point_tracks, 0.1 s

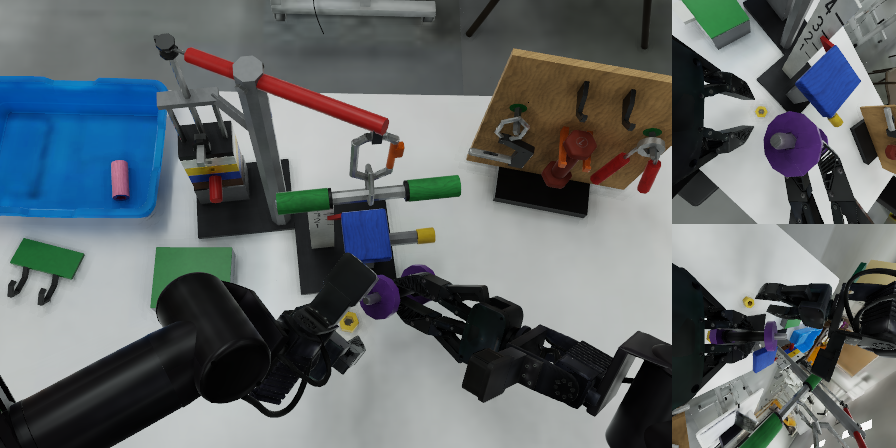R 89 91 889, -75 -33 57, 21 -94 -28, 19. L 2 155 948, 24 5 97, 76 61 -22, 52. Camera 1012, 0 -33 -94
0: (479.7, 328.8, 0.821)
1: (398.8, 304.1, 0.895)
2: (405.5, 277.9, 0.884)
10: (314.3, 341.2, 0.832)
11: (356.3, 347.4, 0.940)
12: (318.2, 315.3, 0.956)

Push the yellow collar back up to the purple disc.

0: (479.8, 329.0, 0.821)
1: (400.1, 299.2, 0.893)
2: (404.3, 283.1, 0.886)
10: (318.9, 334.2, 0.838)
11: (358.0, 342.1, 0.947)
12: (320.5, 310.0, 0.962)
